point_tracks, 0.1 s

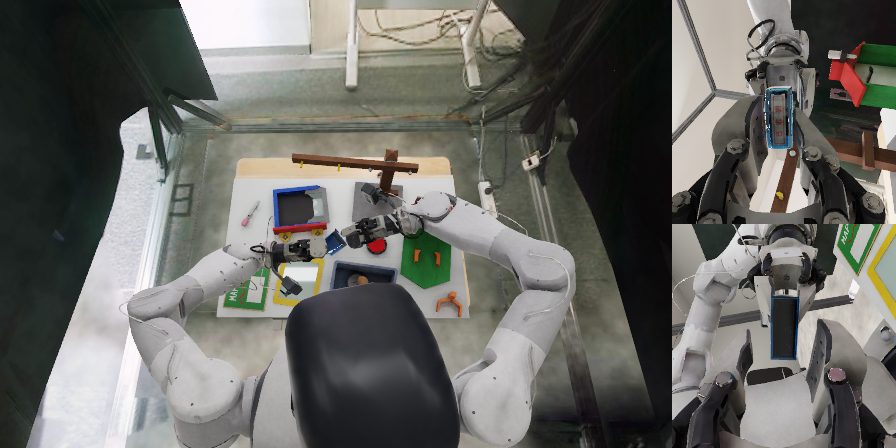R 27 33 1056, -95 26 17, 26 38 89, 42. L -27 68 1060, 96 -10 -25, 27 37 89, 19. Camera 1239, -1 -39 -92
0: (389.1, 225.0, 1.036)
1: (343.2, 232.2, 1.029)
2: (348.7, 240.1, 1.084)
10: (285.2, 252.8, 1.090)
11: (328.2, 251.3, 1.078)
12: (324.0, 246.8, 1.043)

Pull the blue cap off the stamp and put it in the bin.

0: (386.0, 226.1, 1.037)
1: (340.3, 233.6, 1.031)
2: (345.9, 241.4, 1.085)
10: (285.1, 252.8, 1.090)
11: (327.2, 250.3, 1.069)
12: (325.0, 247.9, 1.051)
